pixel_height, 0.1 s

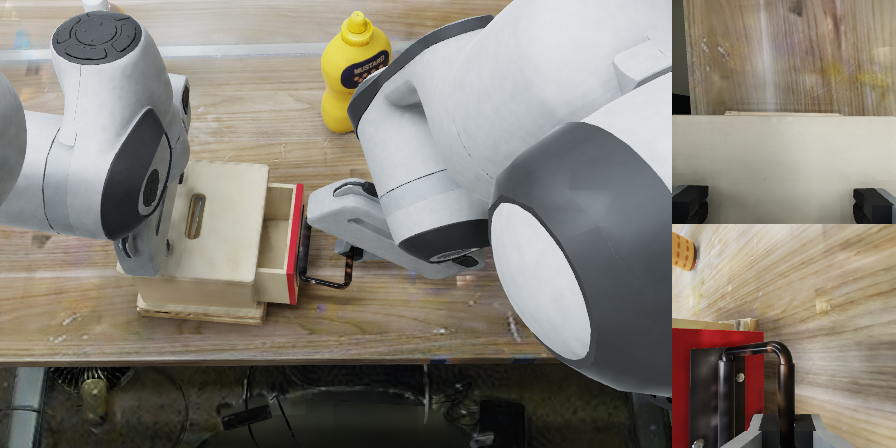R 19 826 399, -64 77 5, 76 64 -6, 7. L -186 755 414, 0 100 0, 8 0 100, 78. Camera 892, 0 89 46, 100 0 0

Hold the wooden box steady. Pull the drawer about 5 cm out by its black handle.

R352249067500500500529 L168211132500500500501
